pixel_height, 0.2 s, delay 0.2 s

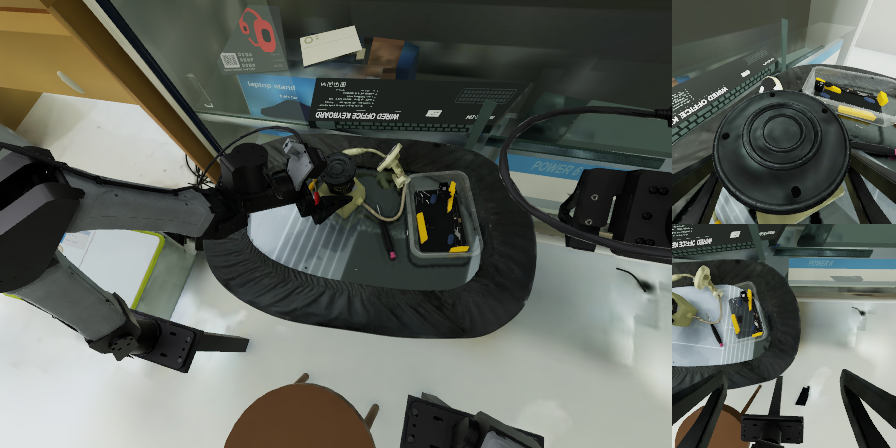R 247 308 122, 9 89 44, 97 1 -23, 98. L -69 529 324, 85 37 37, 40 -1 -91, 98. Camera 612, -12 91 39, 99 13 0

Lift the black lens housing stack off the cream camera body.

L336181074499498502500
